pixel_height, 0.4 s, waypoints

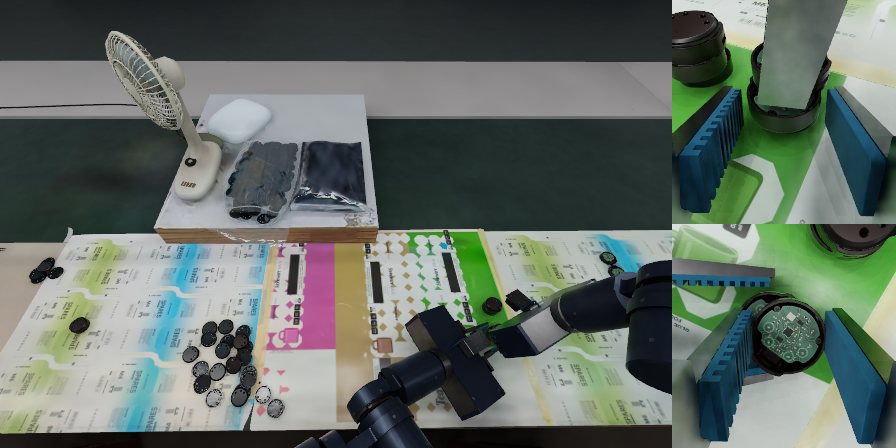R 317 573 172, -8 98 16, 90 0 44, 29. L 297 592 164, 82 42 39, 43 0 -90, 35. Camera 610, 1 81 59, 100 -1 0

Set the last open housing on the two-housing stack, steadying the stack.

R502331037500500500495 L490337018500500500499
